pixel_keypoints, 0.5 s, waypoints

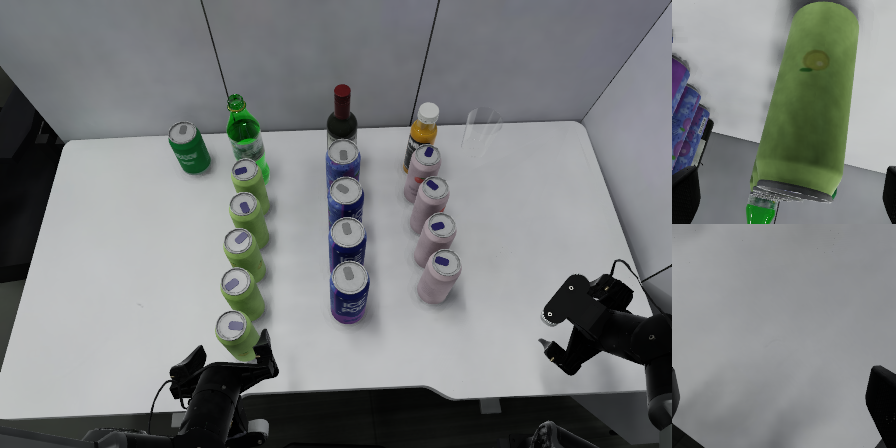R 363 148 736, -5 4 100, 63 -77 6, 99. L -157 188 716, 1 -38 93, -96 24 11, 99. Camera 870, 0 -46 -89

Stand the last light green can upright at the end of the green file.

R779662500706687500753594500 L356744450349704470411634459
